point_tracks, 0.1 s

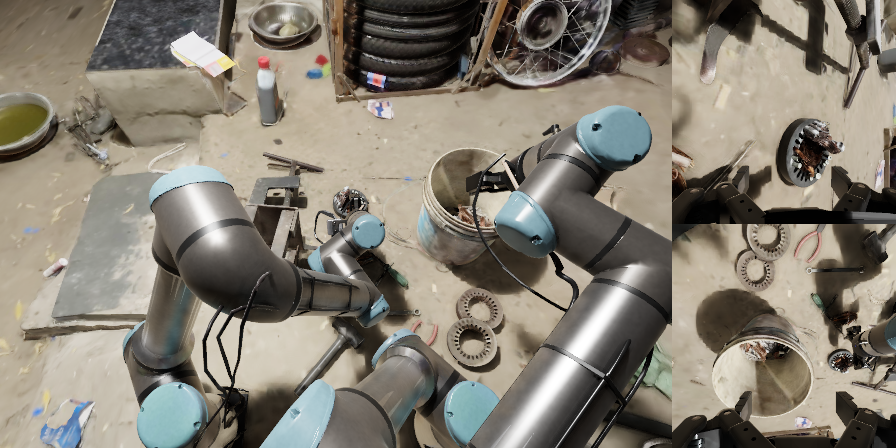R 313 -66 733, -4 11 99, -100 -1 -4, 87. L 53 -20 1135, -7 -13 99, -7 -99 -14, 88. Camera 989, 1 -56 -83
0: (526.9, 176.4, 0.614)
1: (520.1, 191.1, 0.735)
2: (466.9, 190.3, 0.731)
10: (358.4, 222.6, 1.016)
11: (352.2, 200.2, 1.128)
12: (354.6, 234.8, 1.143)

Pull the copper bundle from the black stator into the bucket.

10: (358.9, 223.3, 1.018)
11: (352.6, 200.7, 1.129)
12: (354.8, 235.3, 1.144)
